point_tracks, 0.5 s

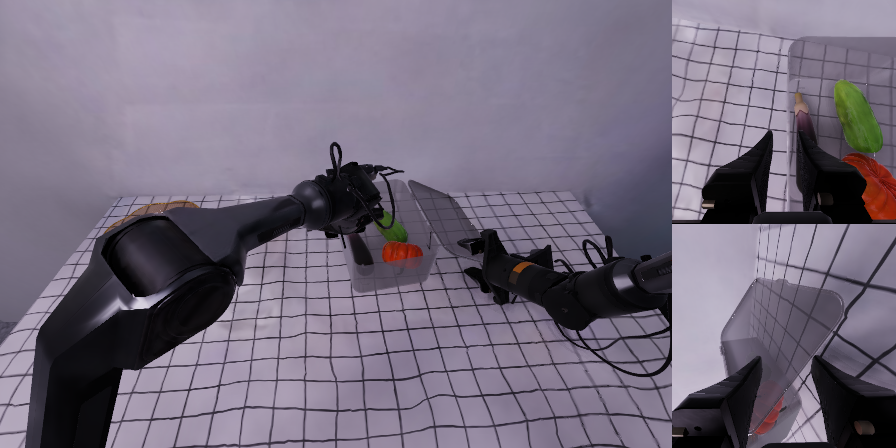R 271 68 623, -28 -16 95, 30 92 25, 59. L 11 10 634, -7 26 96, 98 -15 11, 27. Camera 549, -2 -69 -72
0: (518.5, 276.4, 0.509)
1: (465.2, 239.6, 0.613)
2: (472.6, 274.1, 0.633)
10: (347.5, 211.4, 0.519)
11: (352.4, 227.3, 0.637)
12: (330.4, 230.7, 0.632)

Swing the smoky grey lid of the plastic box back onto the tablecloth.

0: (549.1, 300.2, 0.459)
1: (484.8, 251.8, 0.561)
2: (493.5, 296.0, 0.585)
10: (344.7, 195.0, 0.484)
11: (357.8, 213.6, 0.604)
12: (321.2, 219.5, 0.596)
